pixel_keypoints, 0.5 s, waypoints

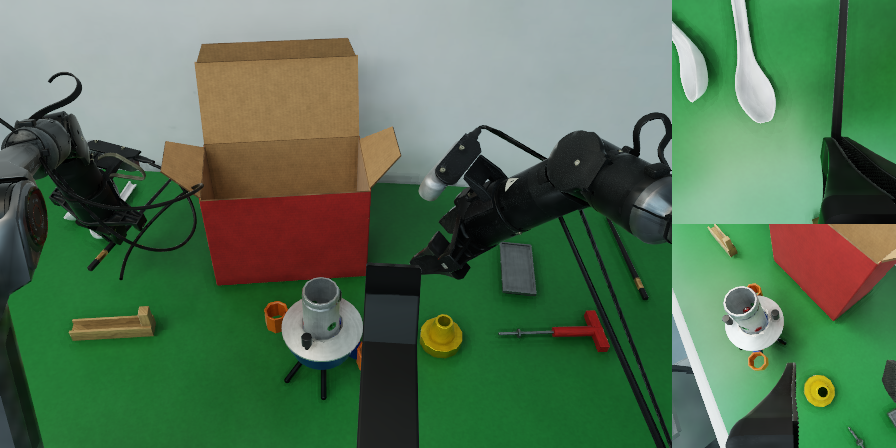R 122 22 745, -52 32 79, 54 -60 60, 72. L -334 16 943, 6 54 84, 94 26 -23, 6. Camera 752, 0 -71 -70

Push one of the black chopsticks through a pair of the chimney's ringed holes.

R675476500583566498618491502 L200522361251600371244587376
